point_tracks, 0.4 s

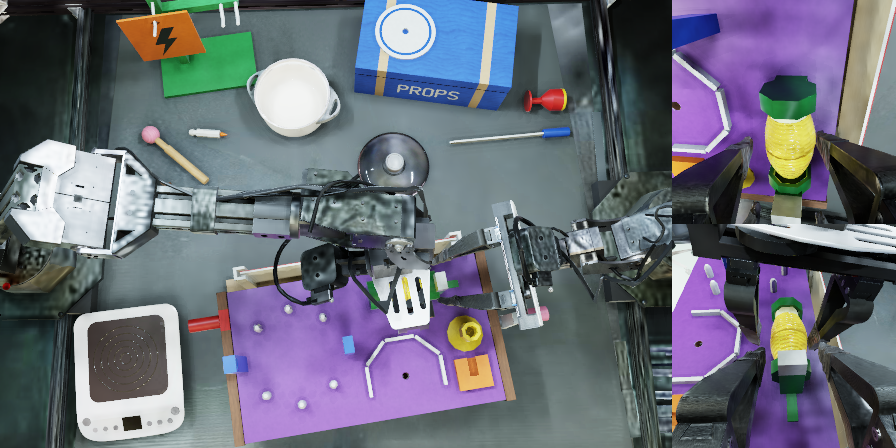R 133 70 769, -92 22 31, -16 -96 23, 41. L 90 89 799, 8 39 92, -14 -90 40, 51. Camera 949, -1 -21 -98
0: (541.2, 260.4, 0.732)
1: (447.5, 304.2, 0.762)
2: (437.9, 256.5, 0.776)
10: (407.7, 260.8, 0.690)
11: (400.5, 266.7, 0.814)
12: (410.6, 318.4, 0.785)

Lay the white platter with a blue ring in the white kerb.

0: (541.3, 260.7, 0.732)
1: (447.8, 305.1, 0.762)
2: (438.0, 256.6, 0.776)
10: (407.3, 258.0, 0.685)
11: (400.5, 264.2, 0.809)
12: (411.0, 316.5, 0.780)
